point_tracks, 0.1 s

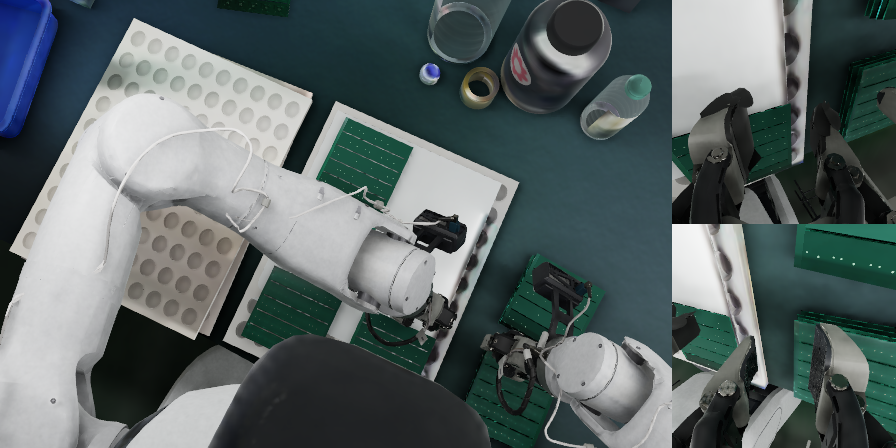R 229 176 1181, -34 -2 94, 83 46 31, 37. L 136 131 1190, 33 31 89, 83 35 -43, 38. Camera 1255, 0 -15 -99
0: (547.0, 363.9, 1.069)
1: (482.2, 340.2, 1.173)
2: (513.6, 357.0, 1.190)
10: (410.5, 296.3, 1.083)
11: (449.9, 324.4, 1.178)
12: (414.0, 308.2, 1.203)

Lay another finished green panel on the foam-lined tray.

0: (574.2, 356.9, 1.069)
1: (507.8, 333.1, 1.173)
2: (538.4, 350.3, 1.191)
10: (438.6, 288.1, 1.082)
11: (475.3, 316.5, 1.177)
12: (439.8, 300.3, 1.201)
